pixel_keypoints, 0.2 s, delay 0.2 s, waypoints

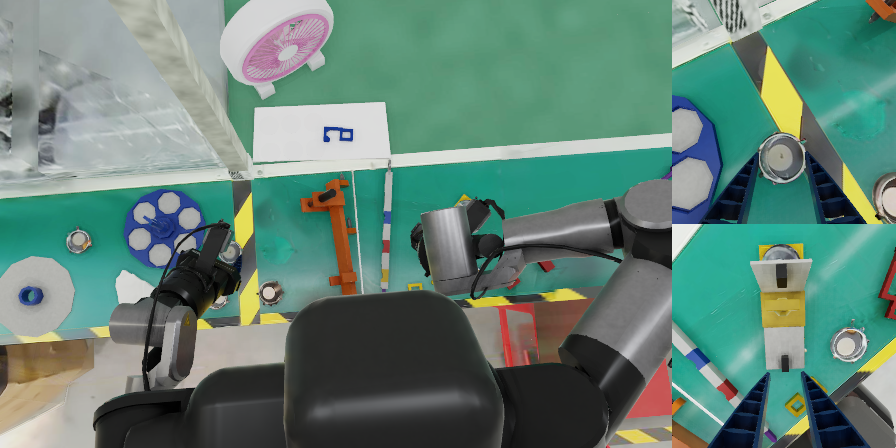R 192 56 1079, 11 3 99, 77 63 -11, 30. L -217 62 1135, 23 -38 90, 92 40 -7, 44. Camera 1147, 0 -17 -99

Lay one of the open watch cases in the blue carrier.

R605546500591533500609556501 L361587471394547475384541472
